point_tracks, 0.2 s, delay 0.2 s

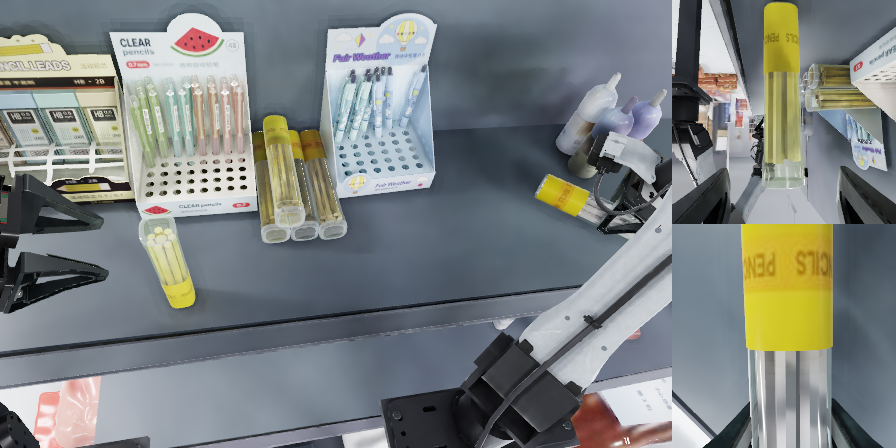R 388 -9 669, -34 43 84, 52 -65 55, 36. L -239 24 457, 75 13 65, -32 -79 52, 60. Camera 546, 8 -57 -82
0: (692.8, 173.3, 0.568)
1: (606.4, 230.6, 0.653)
2: (614.6, 204.9, 0.684)
10: (-73.9, 233.9, 0.379)
11: (87.2, 216.3, 0.478)
12: (90.8, 284.0, 0.436)

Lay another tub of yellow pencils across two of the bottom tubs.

0: (674.4, 146.2, 0.526)
1: (585.9, 198.7, 0.623)
2: (590.7, 190.0, 0.634)
10: (-74.0, 233.8, 0.379)
11: (87.2, 216.2, 0.478)
12: (90.8, 284.1, 0.436)
